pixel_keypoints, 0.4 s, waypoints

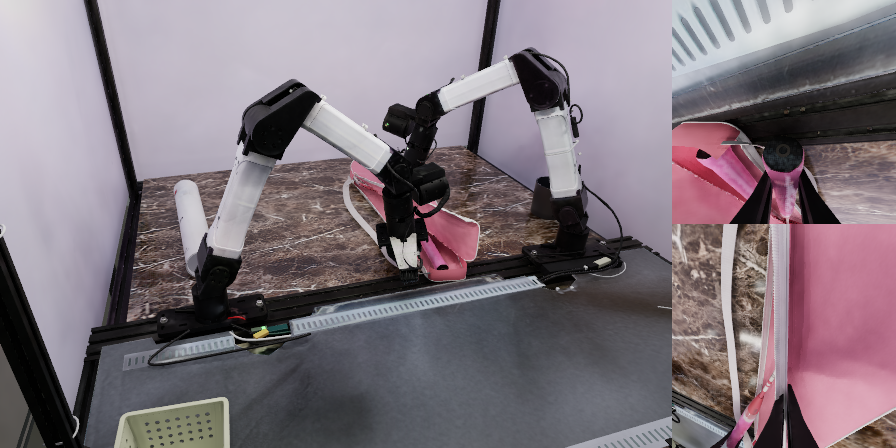R 168 -74 1266, -26 86 45, 87 1 49, 1. L 149 81 1061, 17 75 64, -99 14 9, 24. Camera 618, 0 -87 -49

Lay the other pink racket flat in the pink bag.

R580394500562457502567458499 L566484511567546509576544510
